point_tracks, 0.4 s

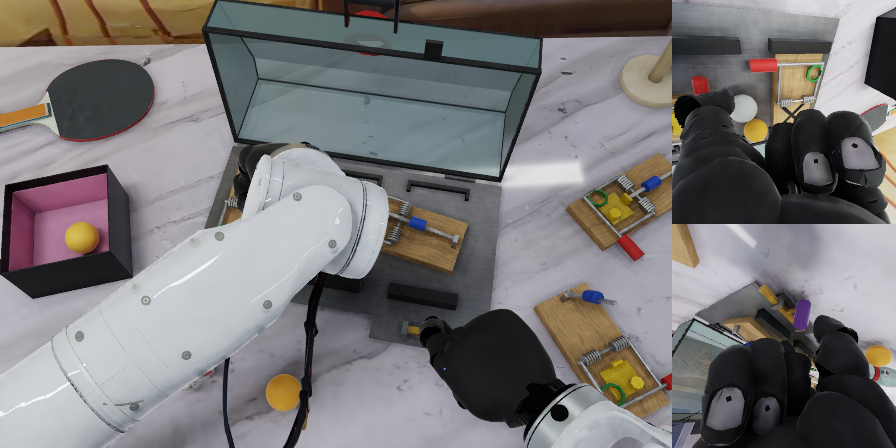R 128 141 636, -14 30 94, 17 95 -28, 36, tips -60 -108 191, -48 -153 203, -50 -116 104, -25 -109 113, -14 -107 107. L -58 -17 710, 4 48 88, -48 -76 44, 59, tips -36 102 213, -21 167 217, -23 116 122, -2 109 119, 11 106 111. Camera 698, -4 -48 -88
0: (504.6, 345.5, 0.523)
1: (452.9, 332.3, 0.644)
2: (464.8, 386.0, 0.629)
3: (-0.060, -0.108, 0.191)
4: (-0.048, -0.153, 0.203)
5: (-0.050, -0.116, 0.104)
6: (-0.025, -0.109, 0.113)
7: (-0.014, -0.107, 0.107)
10: (273.4, 148.6, 0.605)
11: (271.9, 184.3, 0.728)
12: (301.8, 235.1, 0.693)
13: (-0.036, 0.102, 0.213)
14: (-0.021, 0.167, 0.217)
15: (-0.023, 0.116, 0.122)
16: (-0.002, 0.109, 0.119)
17: (0.011, 0.106, 0.111)

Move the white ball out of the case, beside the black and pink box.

0: (504.9, 345.2, 0.523)
1: (452.6, 330.2, 0.645)
2: (465.4, 388.0, 0.628)
3: (-0.060, -0.109, 0.191)
10: (277.1, 144.4, 0.608)
11: (278.9, 177.9, 0.732)
12: (300.5, 234.2, 0.694)
